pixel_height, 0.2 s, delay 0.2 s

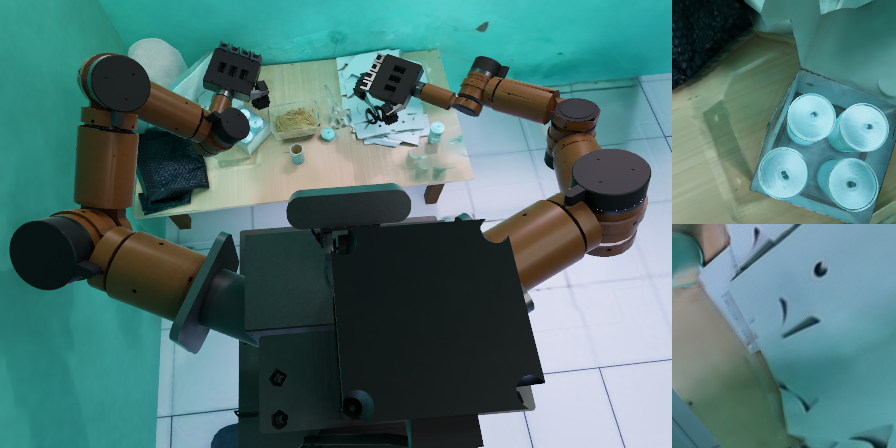R 124 1154 898, 12 99 11, 39 6 -92, 85, tips -93 -66 155, -129 -155 151, -104 -174 150, -37 -90 42, -19 -109 34. L -270 1064 883, -4 100 8, -42 -9 91, 68, tips -95 70 152, -115 141 155, -91 160 152, -37 91 41, -19 109 33. Camera 1224, -1 92 39, 100 2 0

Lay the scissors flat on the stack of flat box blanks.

R366095126493499515499t500500500r500500500l500500500 L252091160500500500499t500500500i500500500m500501500r500500500l500500501
